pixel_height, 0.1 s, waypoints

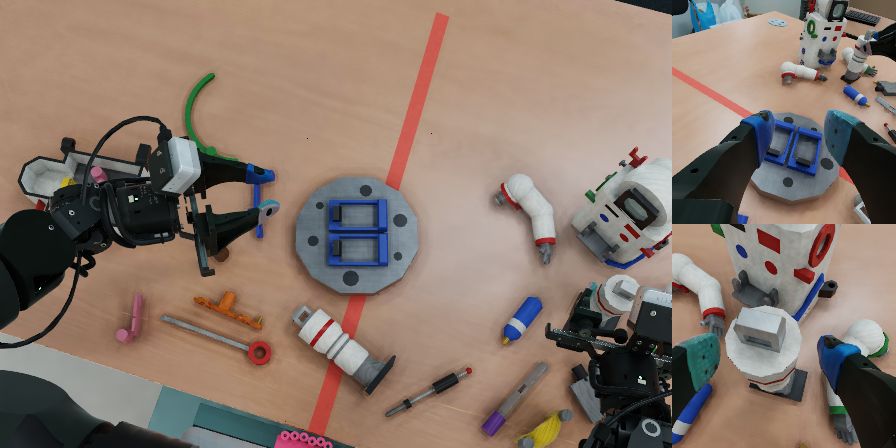R 322 811 179, 22 50 84, 97 0 -26, 60. L -76 739 280, 96 15 23, 25 -15 -96, 30. Camera 912, 0 95 31, 100 0 0

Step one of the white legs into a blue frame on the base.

R620297099500499499460 L265193173500501501500
